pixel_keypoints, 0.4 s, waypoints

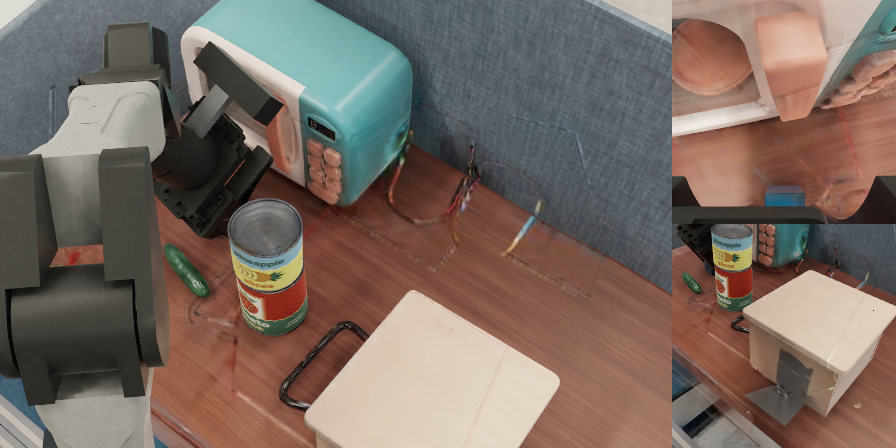R -123 -9 996, 43 18 89, 65 62 -44, 49. Camera 849, 0 -55 -84

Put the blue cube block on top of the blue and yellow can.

R310449500361457499399514502
